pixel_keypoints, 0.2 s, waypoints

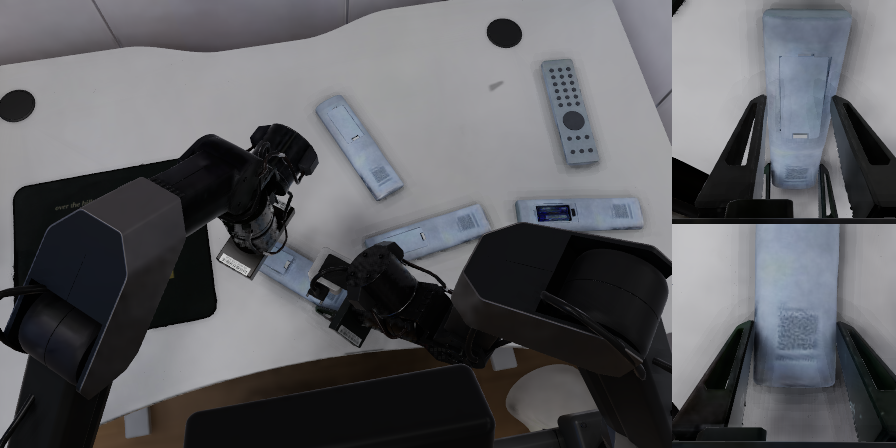R -4 96 775, -56 -6 82, 50 -82 28, 49. L -99 37 766, 0 32 95, 50 -82 28, 38. Camera 778, 0 -32 -95

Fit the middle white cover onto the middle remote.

R552626500487628502506578497 L427508489448523490427572493
